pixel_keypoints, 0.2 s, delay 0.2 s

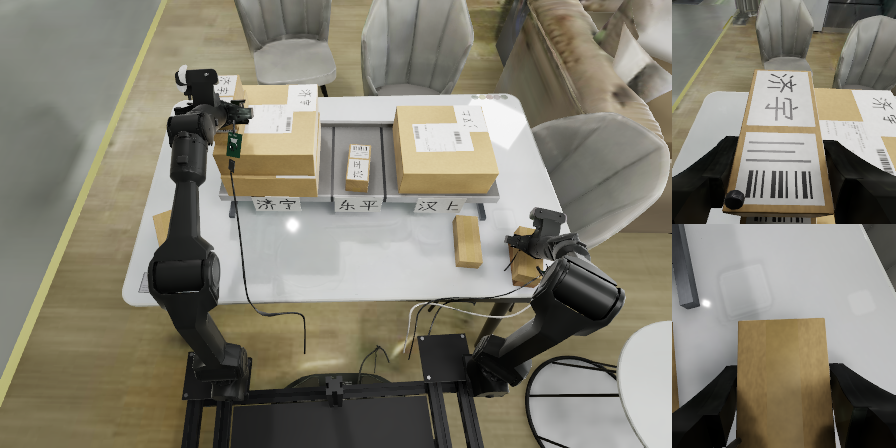R 517 56 995, 14 1 99, 96 23 -14, 62. L -255 -264 838, -1 -48 88, 100 0 1, 60. Camera 954, -1 -50 -87

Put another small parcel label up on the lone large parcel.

R710535500678527499705536501 L374346505413329505367328505
